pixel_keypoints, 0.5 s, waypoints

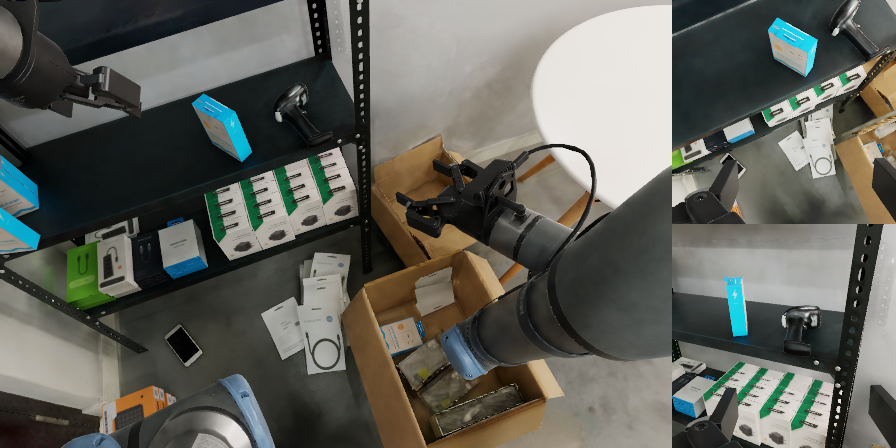R 136 -76 744, -64 -46 62, 73 -63 29, 87. L -299 -147 560, 9 7 99, 100 4 -9, 88. Camera 1536, -10 -50 -86

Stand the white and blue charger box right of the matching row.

R637480500556463499600406501 L336322785387349749320362711
